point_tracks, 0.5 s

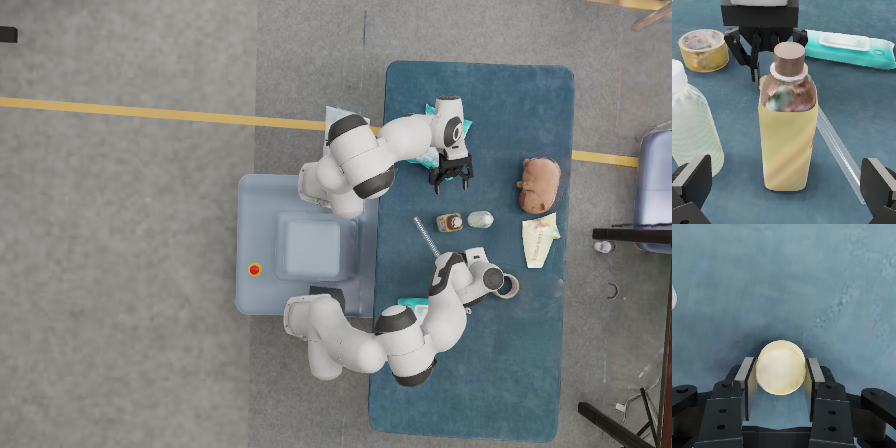R 475 167 1996, -3 0 100, 98 -19 3, 29. L 392 -115 1837, 14 83 54, -98 19 -3, 85. Camera 2014, 3 0 -100
0: (474.1, 272.4, 1.876)
1: (458.3, 270.5, 1.995)
2: (471.1, 268.0, 1.996)
10: (450.4, 158.4, 1.772)
11: (436.3, 192.9, 1.835)
12: (466.5, 187.1, 1.839)

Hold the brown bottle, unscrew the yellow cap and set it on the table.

0: (474.4, 271.4, 1.879)
1: (460.6, 269.4, 1.998)
2: (469.6, 267.7, 1.999)
10: (450.6, 158.3, 1.772)
11: (436.5, 192.8, 1.835)
12: (466.5, 187.1, 1.838)
